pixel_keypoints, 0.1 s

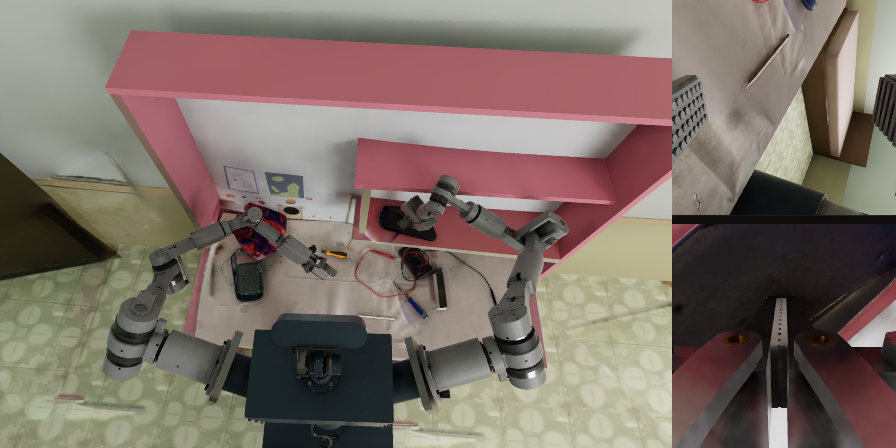R 232 -19 1361, -5 7 100, -62 -79 2, 0. L -20 174 1388, 79 59 20, 39 -22 -89, 79. Camera 1438, 0 -47 -89

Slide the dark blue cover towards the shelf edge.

R577489497570498497566491498 L466547500501575497488580503
